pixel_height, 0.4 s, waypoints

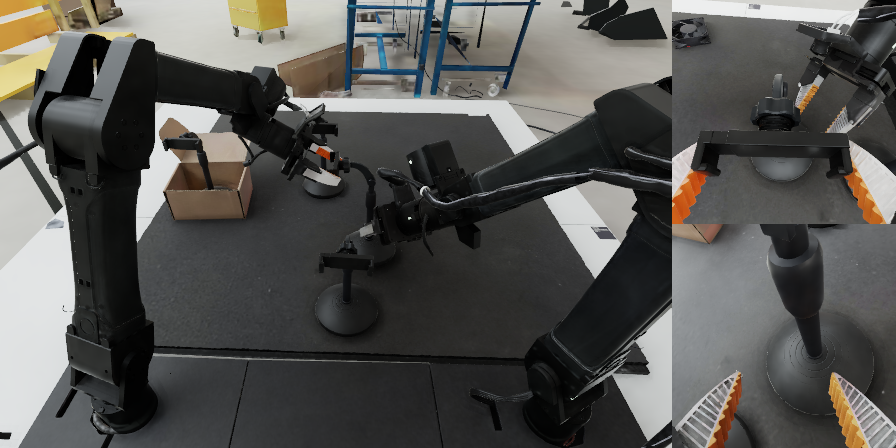R 79 464 525, -51 70 50, 83 26 49, 57. L -4 363 586, 87 49 -7, -5 -5 -100, 73. Camera 561, 0 65 76, 100 0 0

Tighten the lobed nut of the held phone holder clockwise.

R380206129520513496497 L334168197504500501485
